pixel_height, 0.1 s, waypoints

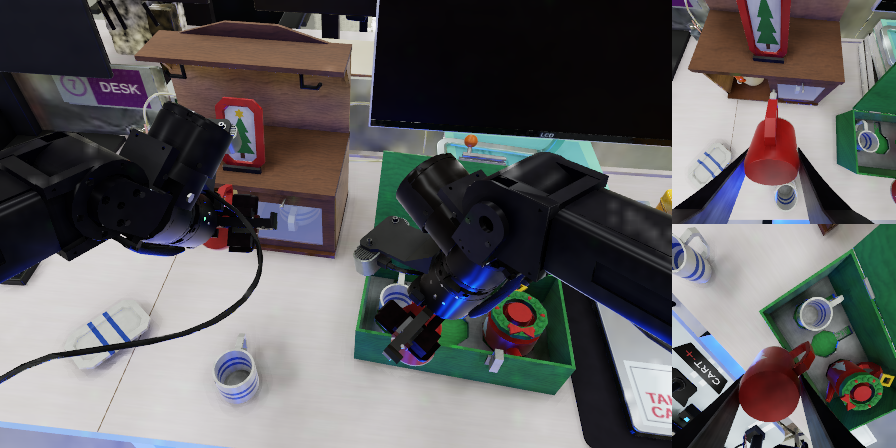R 94 464 280, -19 97 17, 69 1 73, 54. L -142 411 383, 8 79 61, 100 -3 -9, 54. Camera 607, 0 72 69, 100 0 0

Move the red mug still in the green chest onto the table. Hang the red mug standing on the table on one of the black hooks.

R396344143501508500490 L211207207519501498490
